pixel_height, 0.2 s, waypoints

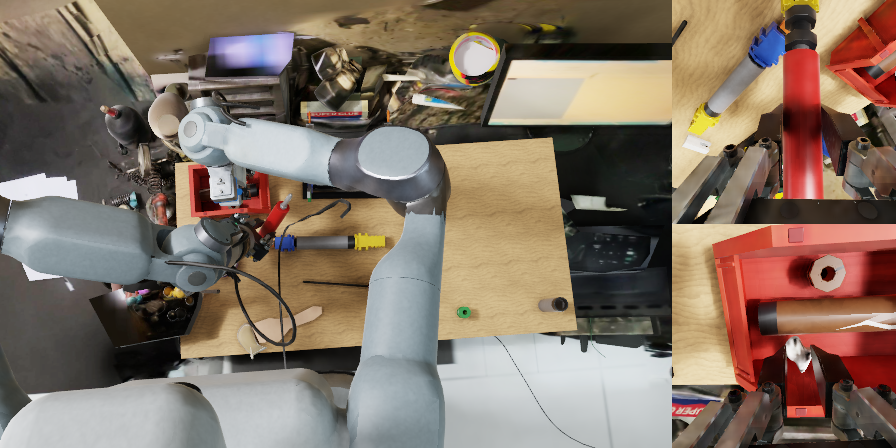R -194 1261 296, 1 100 0, -100 1 -10, 19. L -127 1178 177, 27 92 28, -70 -1 72, 26. Camera 1460, 0 99 16, 100 0 0

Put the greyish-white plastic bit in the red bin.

R240179195500501500510 L268229282500500500474
